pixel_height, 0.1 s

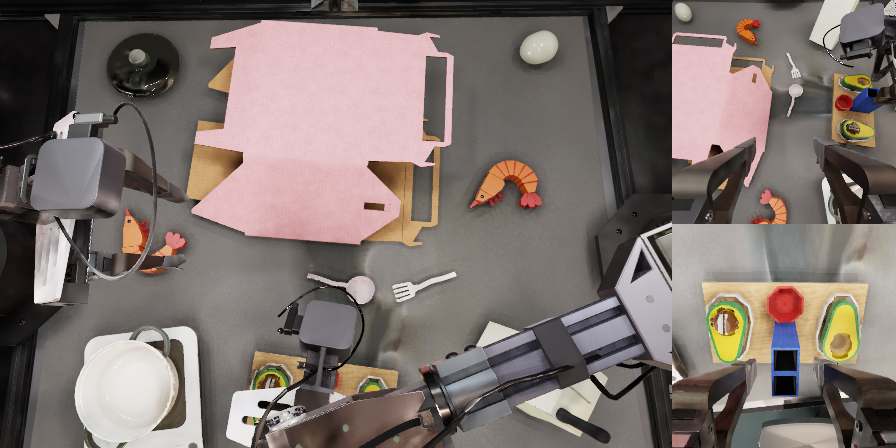R -29 575 -74, 0 100 0, 99 0 -13, 44. L -157 444 108, 64 76 1, 1 0 -100, 51. Camera 698, -1 97 24, 100 1 0

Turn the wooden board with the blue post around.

R317417117501500501499 L175227255500500500501
